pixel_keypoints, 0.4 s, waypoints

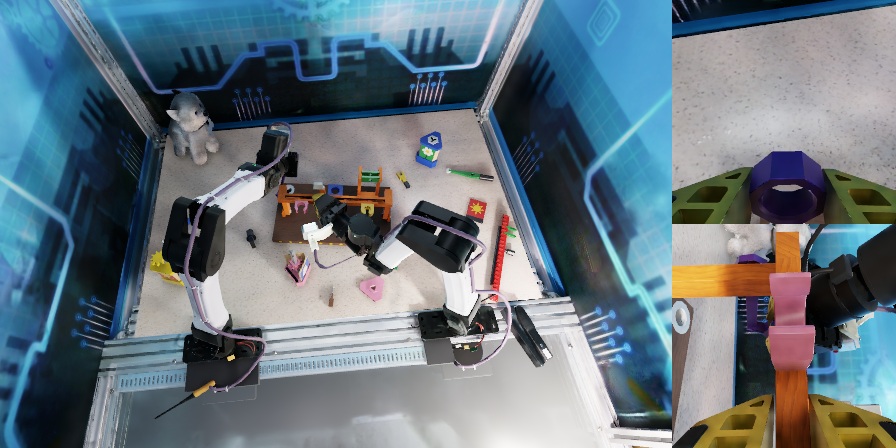R -52 -65 979, -67 -65 36, -2 -47 -88, 14. L -150 -192 1070, 7 -36 93, 100 7 -5, 31. Camera 982, -2 -47 -89

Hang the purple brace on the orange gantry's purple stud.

R511508500481467494480461506 L440415508454412512447411511
